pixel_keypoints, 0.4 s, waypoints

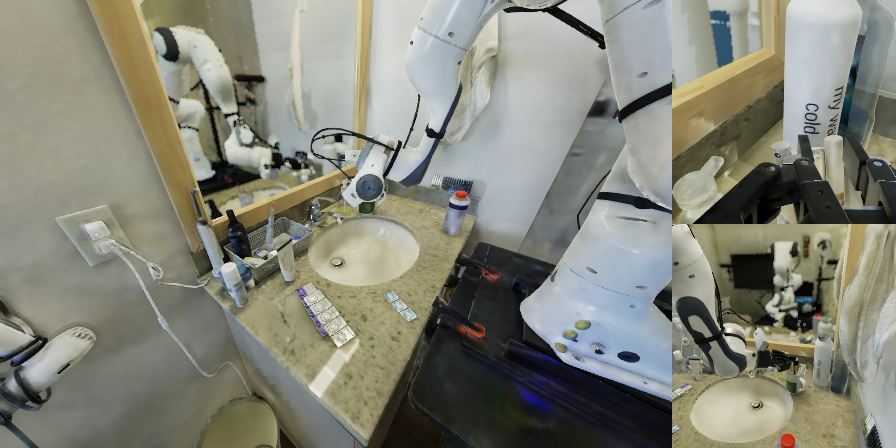R 120 -179 887, 11 -26 96, 99 5 -10, 28. Camera 440, 0 -86 -51

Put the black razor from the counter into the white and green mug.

R531436502523432503538434501
